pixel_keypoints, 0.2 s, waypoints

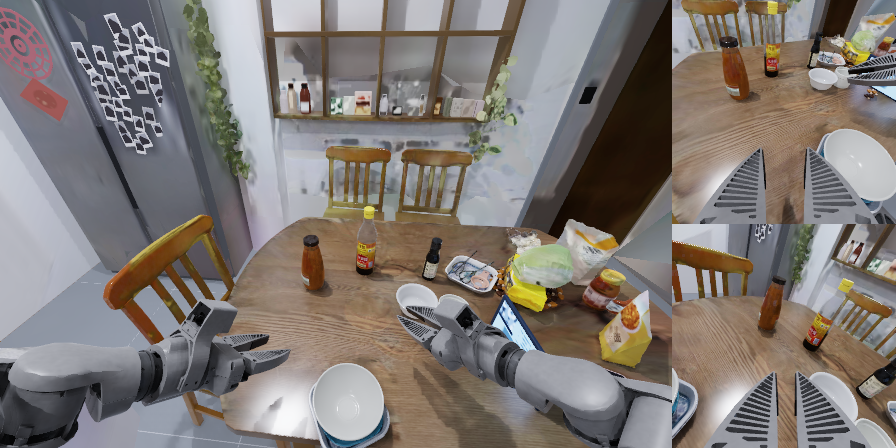R 167 214 633, -42 -1 91, 74 -59 34, 23. L -129 253 557, 48 25 84, 81 24 -53, 54. Base. Camera 671, 0 -84 -54

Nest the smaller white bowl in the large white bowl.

R611656552566643541578619542 L390698500452698497425670503 B500500500
